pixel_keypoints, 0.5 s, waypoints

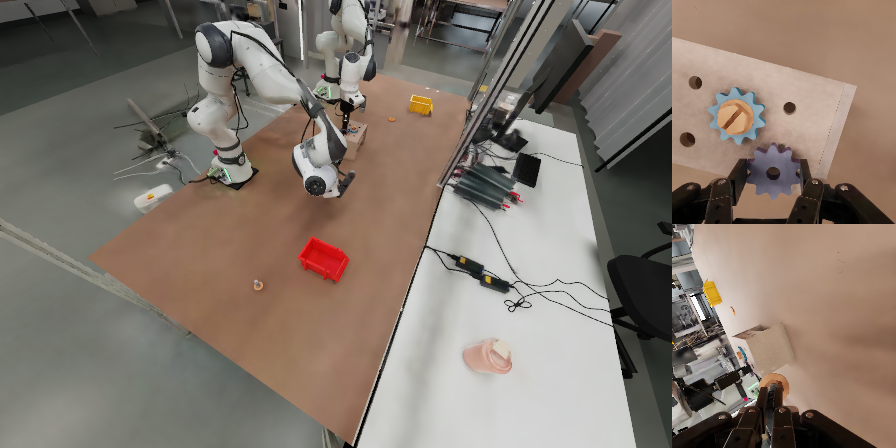R -1 -259 1044, 18 -40 90, -51 74 44, 9. L 50 -531 1308, -6 59 81, -11 80 -59, 52. Camera 882, 6 -59 -80

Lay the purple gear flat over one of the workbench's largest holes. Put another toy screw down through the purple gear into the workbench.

R494422501501411502499415497 L511329500508363510509358491
